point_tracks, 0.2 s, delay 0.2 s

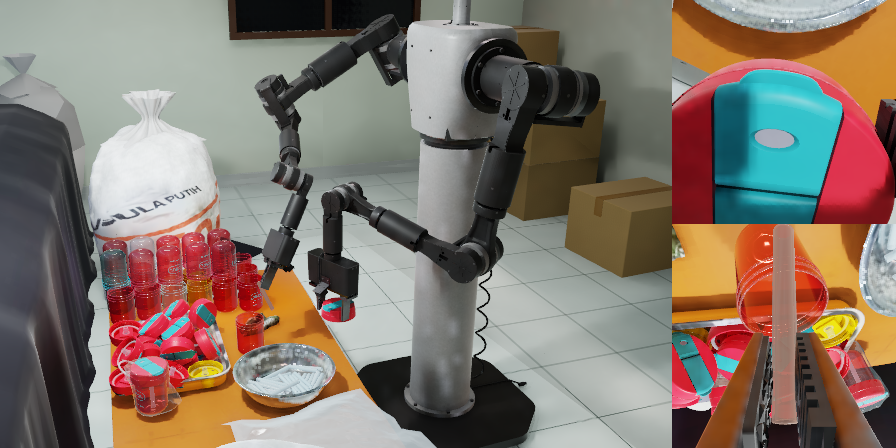R -185 156 1910, -37 93 -2, 36 13 -93, 9. L -8 213 1812, 0 94 35, -70 -25 67, 79. Camera 987, 0 -94 -34
0: (282.5, 241.2, 1.912)
1: (263.9, 282.5, 1.923)
2: (266.8, 284.7, 1.896)
10: (332.8, 265.2, 1.770)
11: (319.3, 303.1, 1.845)
12: (347.0, 316.1, 1.779)

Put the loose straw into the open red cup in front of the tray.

0: (275.0, 238.2, 1.902)
1: (256.1, 280.2, 1.905)
2: (262.0, 282.8, 1.890)
10: (332.8, 265.2, 1.770)
11: (321.4, 304.0, 1.840)
12: (344.8, 315.0, 1.784)
